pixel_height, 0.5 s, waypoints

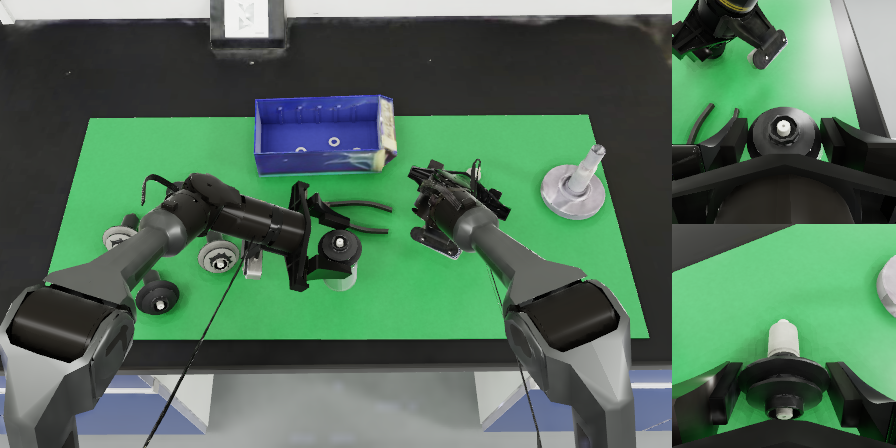R 204 813 531, 33 76 57, 86 0 -51, 64. L -2 754 393, 82 58 2, 2 1 -100, 65. Camera 849, -1 87 50, 100 1 0

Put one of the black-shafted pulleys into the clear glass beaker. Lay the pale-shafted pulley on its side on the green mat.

R462190032498501500518 L341252092499503500459
